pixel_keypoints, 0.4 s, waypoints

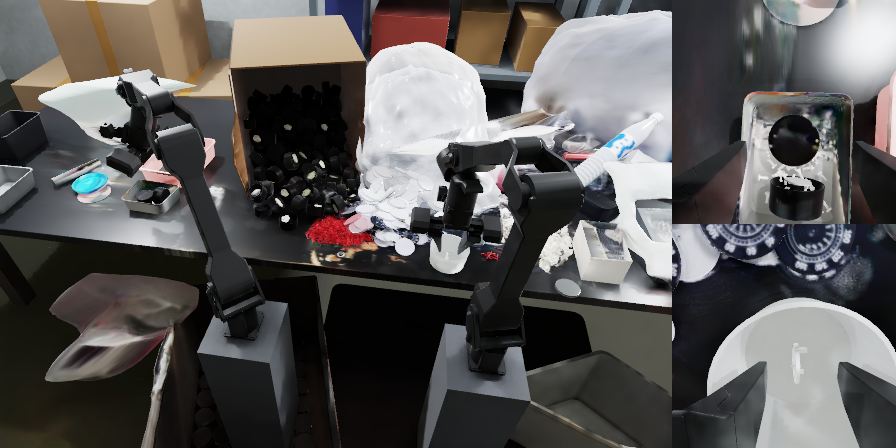R 251 55 967, 1 73 68, 98 13 -15, 36. L -492 -140 1081, -42 63 66, 18 -65 74, 53. Camera 714, 0 -76 -65

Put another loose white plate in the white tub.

R626455475604517477627522478 L308360500311402502293429497
